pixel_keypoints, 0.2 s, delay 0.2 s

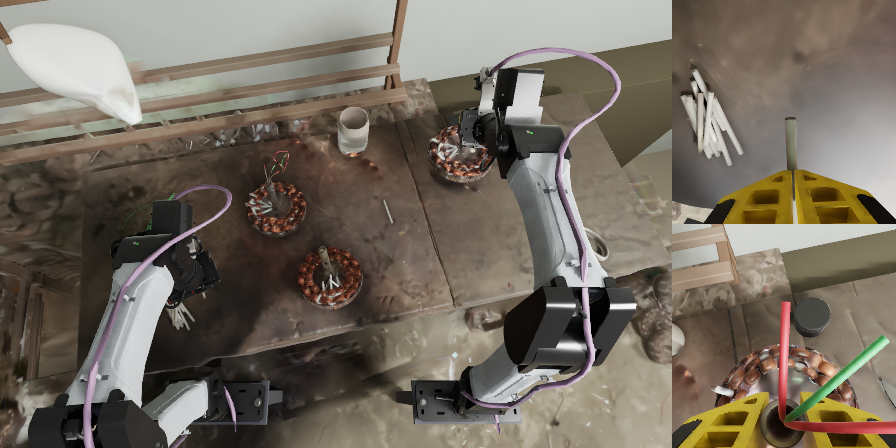R 269 -195 759, 3 -37 93, 100 1 -2, 16. L -272 118 780, -8 31 95, 91 -36 19, 1. Camera 867, -1 -39 -92

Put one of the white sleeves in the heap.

R660359495633342493644342493 L319612557344615550337619552
